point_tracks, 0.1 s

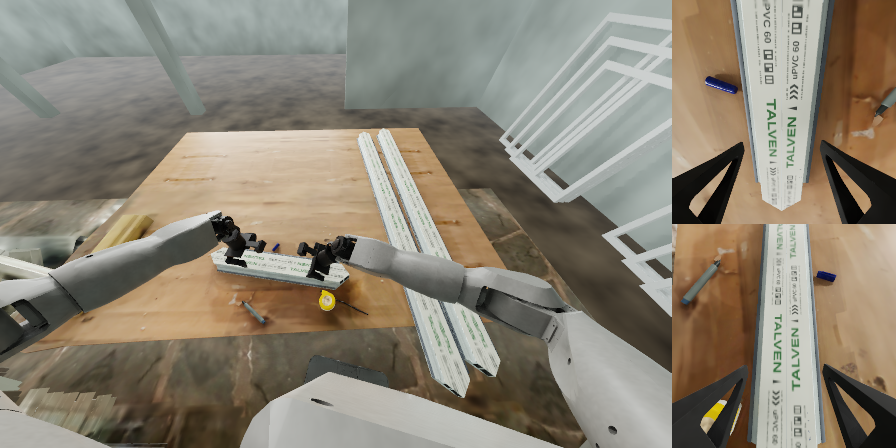R -98 164 750, -60 41 69, 15 -78 60, 89. L -359 132 777, 9 62 78, -15 79 -60, 89. Base. Head 12 53. Camera 774, 0 -61 -79
0: (328.8, 256.4, 0.668)
1: (308.1, 278.2, 0.717)
2: (314.5, 253.1, 0.783)
10: (234.2, 239.9, 0.683)
11: (243.3, 268.1, 0.744)
12: (254.6, 244.6, 0.810)
base: (0.000, 0.000, 0.000)
head: (0.211, 0.917)

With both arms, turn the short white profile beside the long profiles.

0: (328.9, 256.4, 0.669)
1: (308.2, 278.2, 0.718)
2: (314.6, 253.1, 0.784)
10: (234.2, 239.8, 0.685)
11: (243.2, 267.9, 0.746)
12: (254.5, 244.4, 0.811)
head: (0.211, 0.919)
